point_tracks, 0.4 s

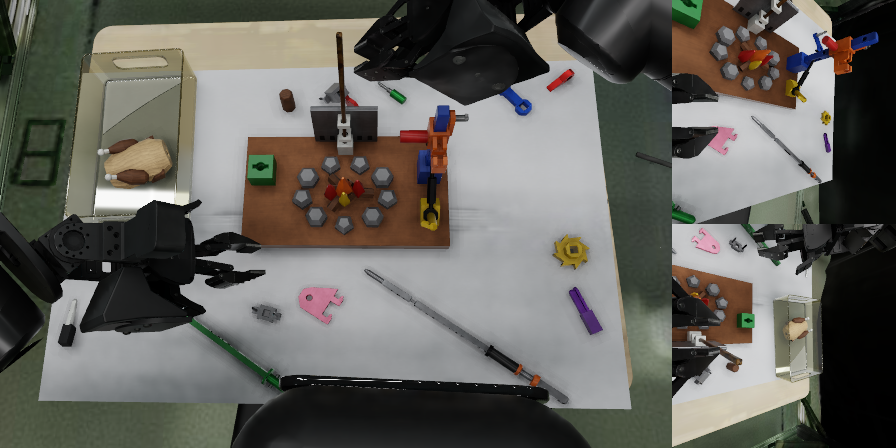R 37 -179 639, -67 19 72, 3 -96 28, 19. L -106 46 717, 80 7 60, 10 96 -24, 24. Camera 821, -6 -29 -96
0: (460.4, 9.1, 0.552)
1: (370.1, 75.6, 0.633)
2: (370.5, 43.9, 0.644)
10: (152.7, 257.8, 0.645)
11: (250.5, 279.2, 0.712)
12: (248.2, 243.7, 0.723)

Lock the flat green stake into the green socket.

0: (460.3, 9.1, 0.553)
1: (370.1, 75.9, 0.633)
2: (370.4, 43.6, 0.645)
10: (131.2, 269.7, 0.679)
11: (207.6, 326.2, 0.738)
12: (223.6, 294.2, 0.748)
